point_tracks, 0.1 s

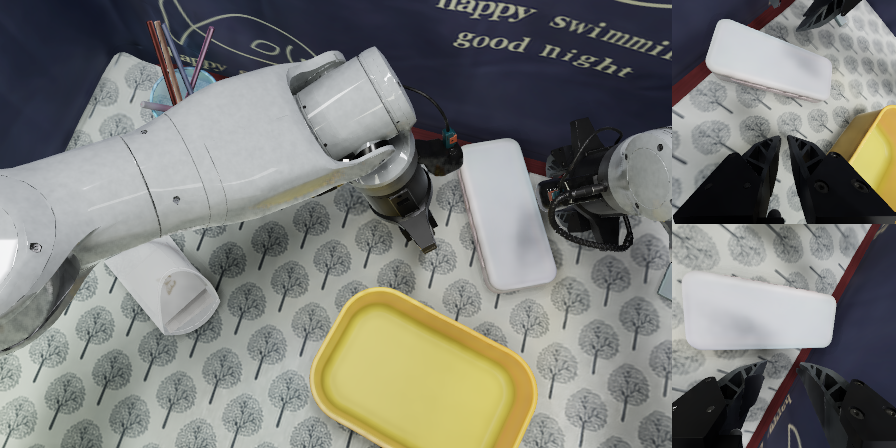R 286 -42 739, -11 3 99, -21 -98 1, 43. L 107 6 726, 38 42 82, 32 77 -54, 7. Camera 757, -1 -30 -95
0: (615.9, 181.3, 0.620)
1: (565.8, 215.6, 0.739)
2: (555.2, 166.8, 0.739)
10: (392.6, 183.2, 0.628)
11: (426.1, 237.5, 0.719)
12: (417.3, 220.4, 0.734)

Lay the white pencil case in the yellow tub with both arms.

0: (611.3, 185.1, 0.630)
1: (562.7, 218.7, 0.749)
2: (552.1, 169.6, 0.749)
10: (392.7, 183.3, 0.627)
11: (426.3, 237.6, 0.719)
12: (417.4, 220.4, 0.734)
